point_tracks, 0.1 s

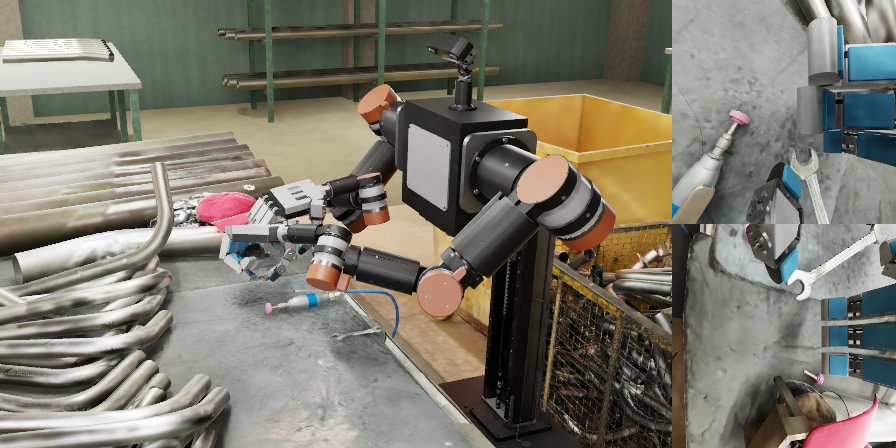R -123 63 2004, -5 87 48, 99 10 -7, 43, tips -100 -61 139, -103 -117 138, -77 -134 135, -51 -150 132. L -183 130 1875, -5 99 13, -100 -6 8, 0, tips -101 67 135, -94 108 131, -46 82 76, -23 99 66. Camera 823, 0 -94 -34
0: (289.6, 207.6, 1.946)
1: (276.7, 247.2, 2.006)
2: (300.6, 249.6, 2.002)
3: (-0.100, -0.061, 0.139)
4: (-0.103, -0.117, 0.138)
5: (-0.077, -0.134, 0.135)
6: (-0.051, -0.150, 0.132)
10: (262.5, 228.6, 1.859)
11: (256.7, 277.1, 1.875)
12: (264.8, 277.7, 1.874)
13: (-0.101, 0.067, 0.135)
14: (-0.094, 0.108, 0.131)
15: (-0.046, 0.082, 0.076)
16: (-0.023, 0.099, 0.066)

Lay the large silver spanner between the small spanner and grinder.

0: (289.6, 207.6, 1.946)
1: (276.1, 247.2, 2.006)
2: (301.2, 249.7, 2.001)
4: (-0.103, -0.116, 0.138)
5: (-0.077, -0.133, 0.135)
10: (261.5, 232.6, 1.847)
11: (257.1, 281.8, 1.861)
12: (265.2, 282.2, 1.859)
16: (-0.023, 0.098, 0.066)
